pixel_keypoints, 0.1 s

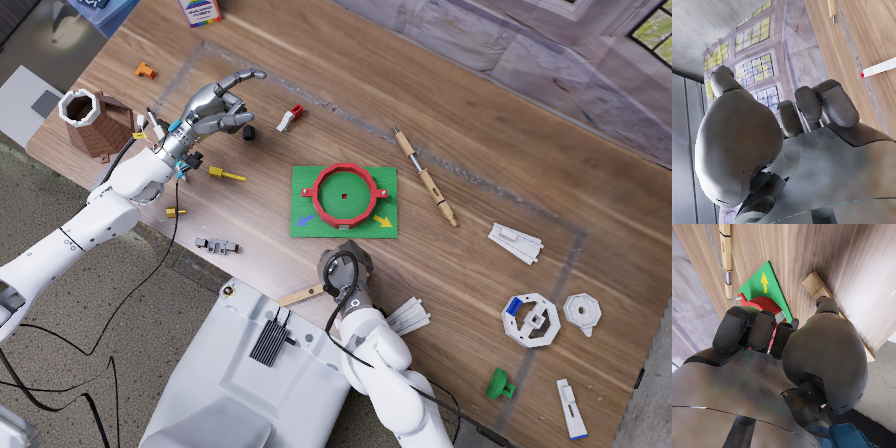R 26 99 877, 34 10 94, 33 92 -21, 44, tips -39 -141 238, -39 -196 240, -13 -152 139, 9 -147 136, 26 -157 126. L -150 -232 809, 98 2 -21, 14 -83 54, 95, tips -47 106 241, -49 218 239, -12 144 142, 9 141 144, 23 151 131. Camera 956, 0 -23 -97

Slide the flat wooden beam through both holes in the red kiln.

R492573502507552501518592503t500501500
